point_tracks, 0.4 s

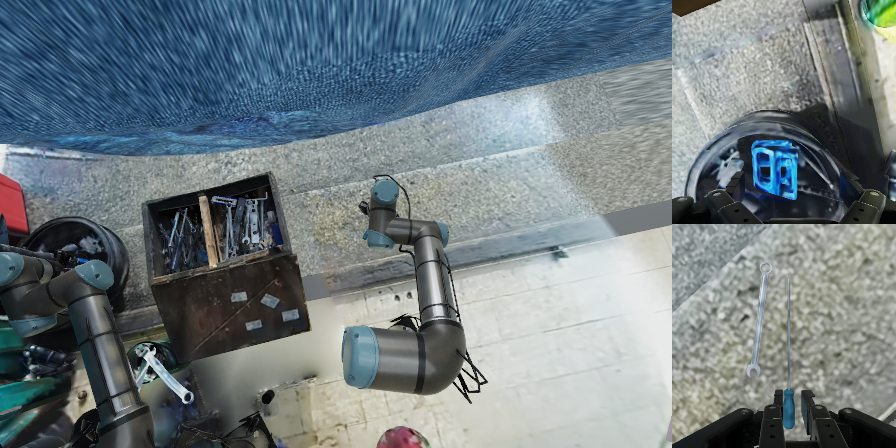R 140 -18 1293, 1 24 97, 86 49 -13, 21. L -795 161 1076, -20 21 96, -12 96 -24, 87. Camera 1347, -1 -24 -97
0: (378.2, 209.6, 1.177)
1: (369.7, 216.2, 1.296)
2: (379.6, 221.7, 1.291)
10: (49.0, 274.5, 0.961)
11: (66.5, 295.6, 1.063)
12: (77.0, 259.9, 1.088)

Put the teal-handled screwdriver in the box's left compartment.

0: (376.8, 213.8, 1.226)
1: (368.6, 219.8, 1.345)
2: (378.2, 225.1, 1.340)
10: (49.0, 274.5, 0.961)
11: (66.4, 295.6, 1.063)
12: (77.0, 259.9, 1.088)
